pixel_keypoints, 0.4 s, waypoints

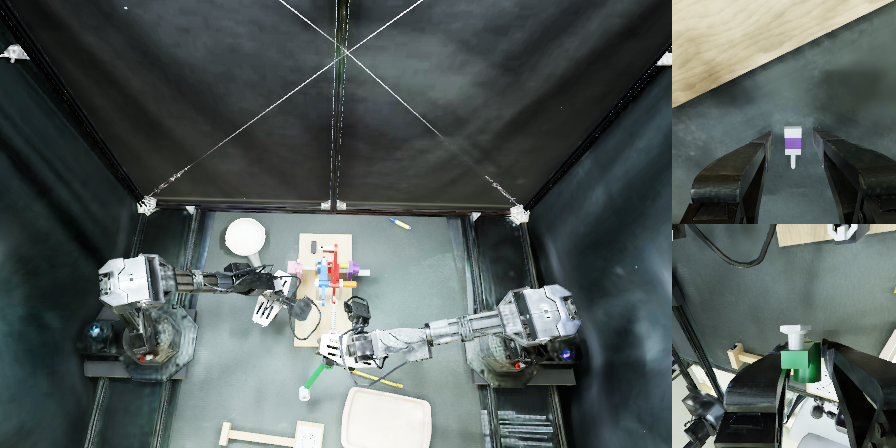R -18 328 1052, -48 37 80, 87 34 36, 20. L -177 236 1254, -1 44 90, -40 82 -40, 31. Camera 1249, 2 -43 -90

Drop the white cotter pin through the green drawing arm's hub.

R518693500489702503496705496 L433602492437625498440617488
